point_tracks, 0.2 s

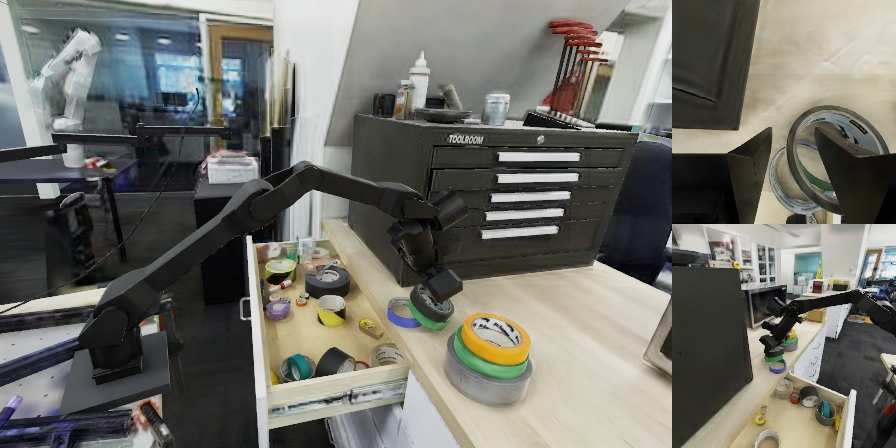R 208 129 751, 35 67 66, 36 56 -75, 40. Camera 459, 5 -94 -35
0: (419.1, 248.4, 0.672)
1: (421.5, 272.6, 0.773)
2: (436.6, 290.9, 0.728)

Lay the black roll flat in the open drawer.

0: (418.5, 250.1, 0.673)
1: (420.7, 274.4, 0.775)
2: (435.6, 292.7, 0.730)
